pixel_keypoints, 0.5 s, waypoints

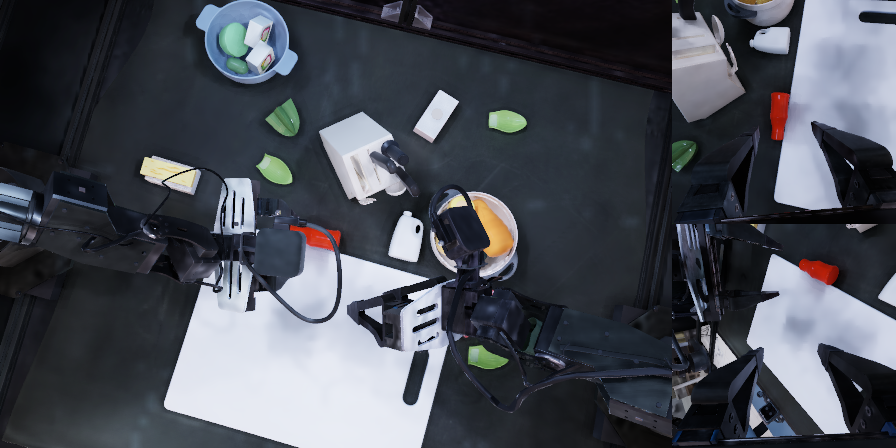R 44 92 646, -69 -5 73, 73 -12 68, 55. L -58 24 712, 62 3 78, -5 100 1, 55. Camera 804, 1 -13 -99

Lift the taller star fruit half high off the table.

R624644500 L378481467456505477425434499
